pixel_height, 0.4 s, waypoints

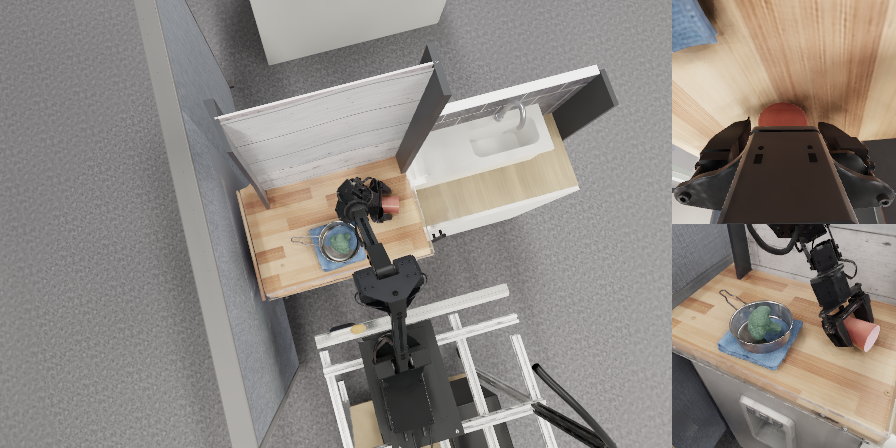R 119 969 202, 56 83 -1, -2 2 100, 54. Camera 988, 0 99 16, 100 0 0

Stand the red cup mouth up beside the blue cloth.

R390204025499501553502
